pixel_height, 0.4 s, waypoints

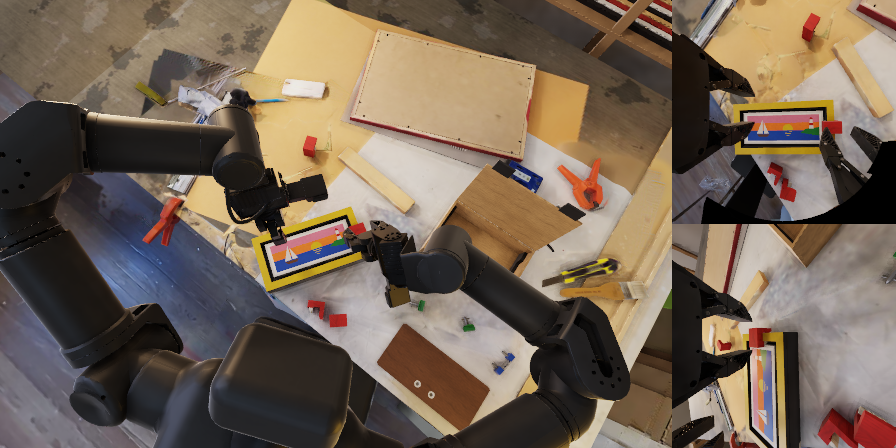R 66 862 244, -19 85 48, -95 -3 -33, 56. L -129 823 239, 2 100 0, 28 0 -96, 51. Camera 957, 1 96 29, 100 -1 0

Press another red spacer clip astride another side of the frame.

R359229106500500500501 L278228134500500500499
